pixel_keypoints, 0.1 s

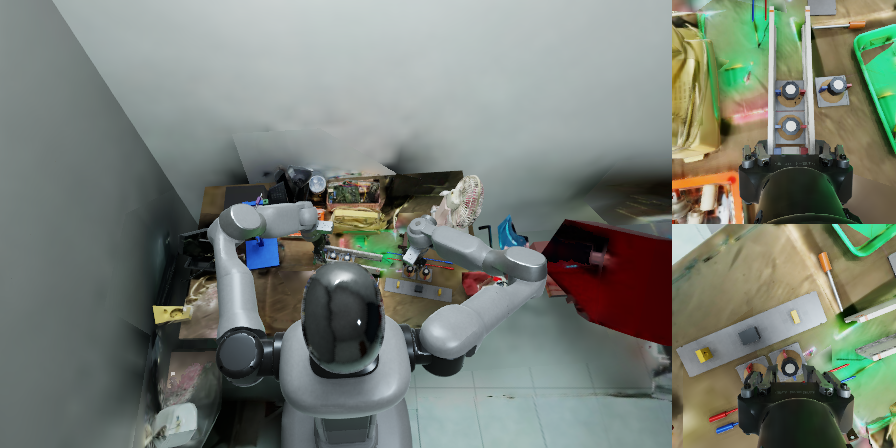R 291 176 1580, 2 50 87, -83 -47 29, 38. L -33 127 1626, 28 52 81, -20 85 -48, 65. Camera 1502, -2 -49 -87

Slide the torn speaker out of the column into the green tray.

R578546499581573498566559500 L483525500491554506493540494
